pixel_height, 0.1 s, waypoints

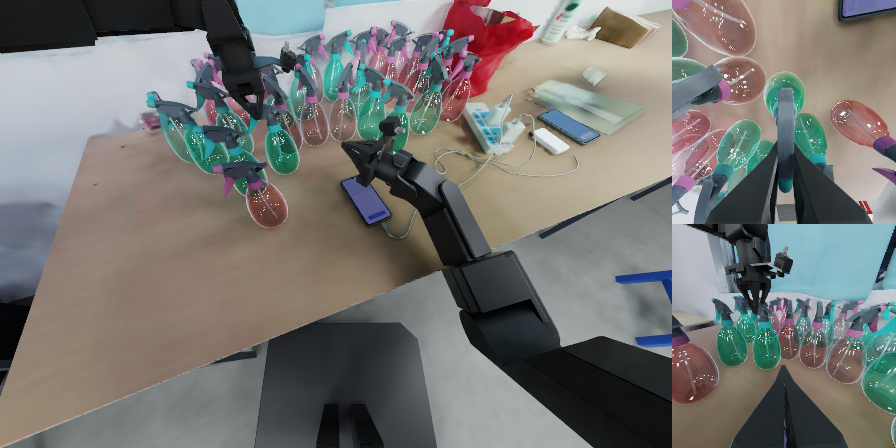R 22 319 389, -81 -4 58, 58 0 81, 0. L -179 277 449, 1 100 0, 28 0 -96, 12. Base. Camera 452, 0 86 50, 100 0 0

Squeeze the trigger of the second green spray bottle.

R346146132500501500500 L252111176500498500488 B500500500
